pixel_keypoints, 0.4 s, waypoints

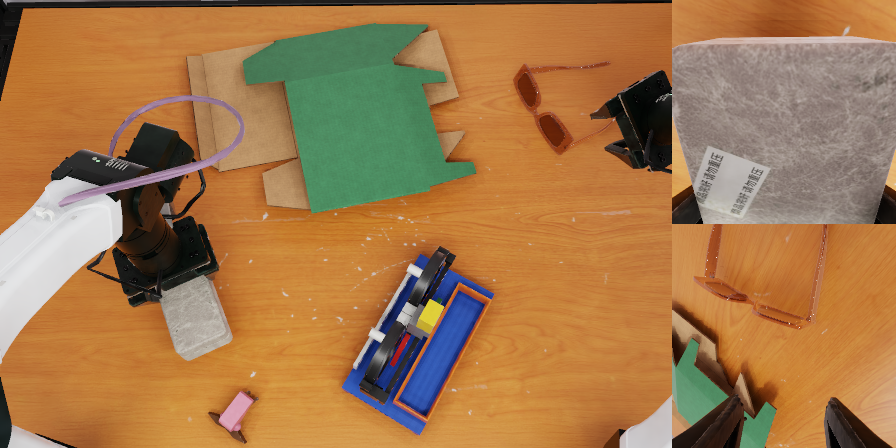R 347 -121 836, -30 -2 95, 46 87 17, 44. L -193 75 829, 12 46 88, 91 -40 9, 65. Camera 850, -2 -40 -92

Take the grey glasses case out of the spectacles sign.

R867318540782323532801384527 L315542516361585516328605519
